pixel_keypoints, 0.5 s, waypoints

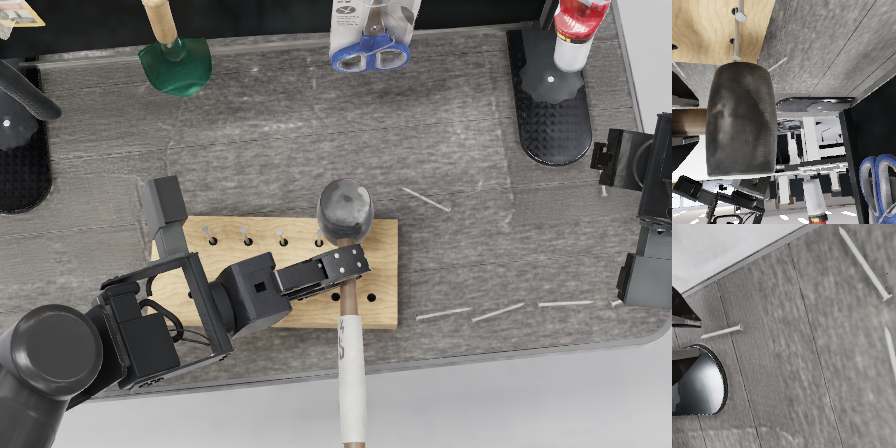R 284 -66 1127, -8 -11 99, -98 -15 -10, 19. L 10 40 1041, 88 -27 38, 31 -29 -91, 21. Camera 1112, 0 -30 -96

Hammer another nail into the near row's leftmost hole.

R808429509794402506753405509 L390645514508589529500598510
